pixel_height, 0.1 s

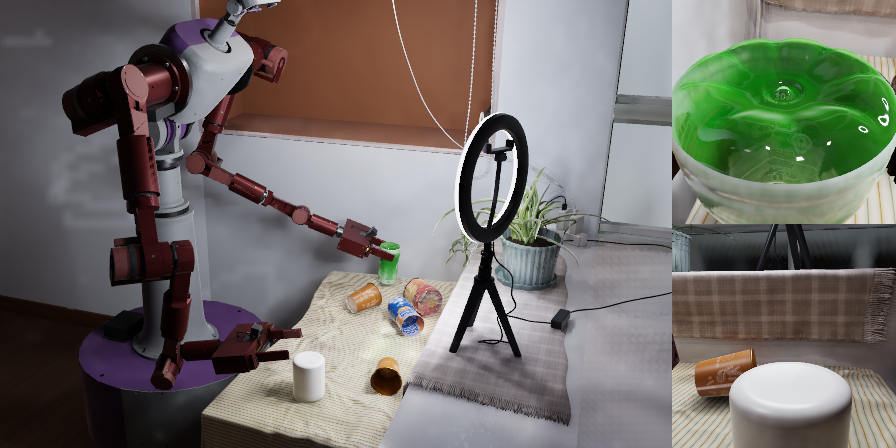R -104 825 1470, 95 -21 -24, -24 0 -97, 92. L 166 853 2088, 93 36 -11, -11 0 -99, 68. Camera 957, 0 34 94, 100 0 0

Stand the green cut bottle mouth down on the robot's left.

R289345130499500500500 L390254096500500499498
